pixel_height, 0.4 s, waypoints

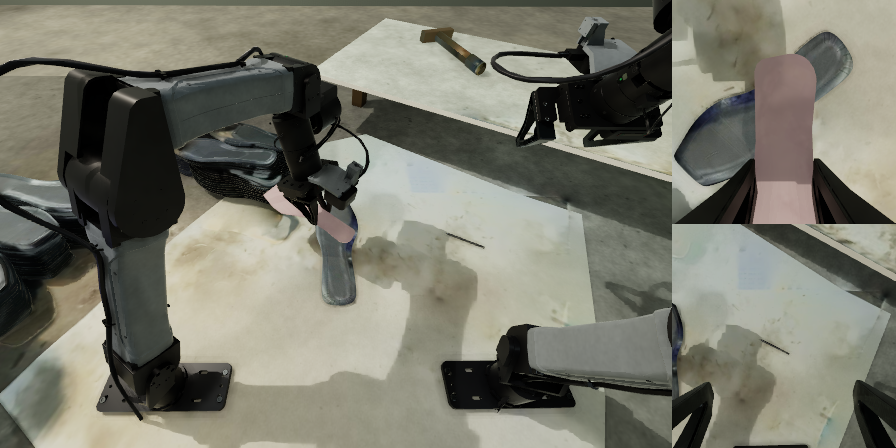R 324 251 358, 0 89 45, 100 0 0, 98. L -29 427 365, 22 95 -23, -60 -5 -80, 41. Camera 548, 0 79 62, 100 0 0

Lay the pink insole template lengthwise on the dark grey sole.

L335243040496532487495
